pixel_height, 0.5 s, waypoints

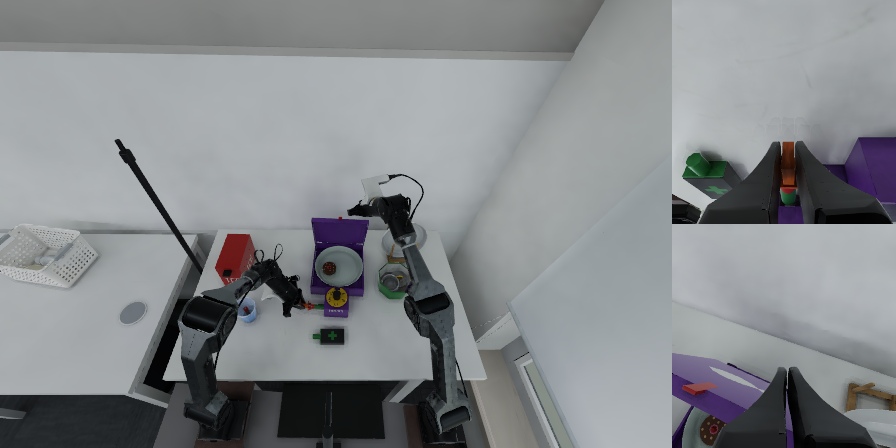R 98 637 640, -26 69 67, 93 0 36, 0. L -105 897 414, 44 90 -7, 6 6 100, 9. Camera 934, 1 75 66, 100 -2 0

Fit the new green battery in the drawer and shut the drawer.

L316305038501498498494
